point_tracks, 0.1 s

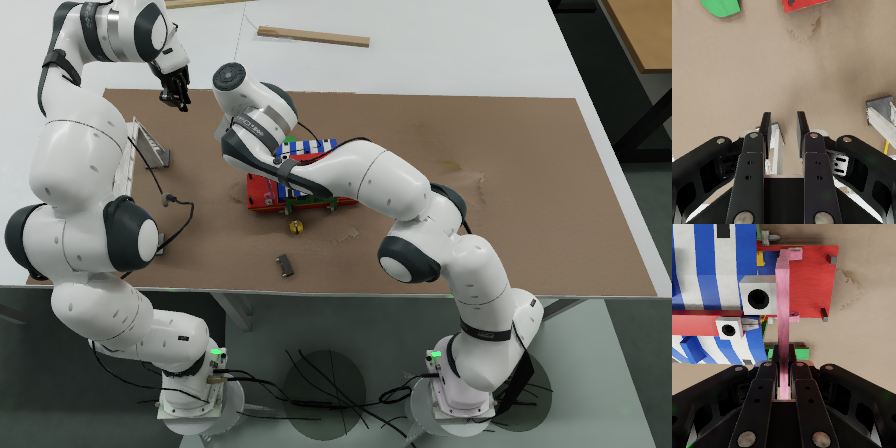R -202 -207 1118, 1 24 97, -99 11 -1, 9. L -391 -309 1036, -2 46 89, -13 88 -45, 25. Camera 1126, 2 -46 -89
0: (254.2, 129.5, 1.001)
1: (268.4, 148.9, 1.118)
2: (258.0, 150.1, 1.117)
10: (167.5, 66.2, 0.929)
11: (181.5, 110.3, 1.025)
12: (186.7, 97.3, 1.046)

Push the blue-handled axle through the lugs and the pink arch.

0: (254.6, 128.3, 1.000)
1: (266.8, 147.1, 1.118)
2: (259.4, 147.9, 1.117)
10: (167.4, 66.2, 0.929)
11: (181.5, 110.3, 1.026)
12: (186.6, 97.4, 1.046)
